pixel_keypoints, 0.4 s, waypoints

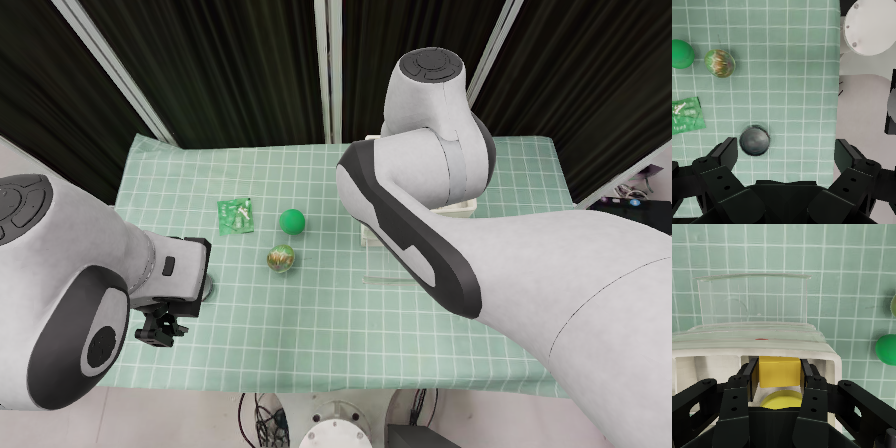R 113 -46 705, 3 40 92, -100 -2 4, 35. L -231 116 567, 3 39 92, -4 92 -39, 85. Camera 869, -1 -38 -92

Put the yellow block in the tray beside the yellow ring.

R562414517558462517548462515
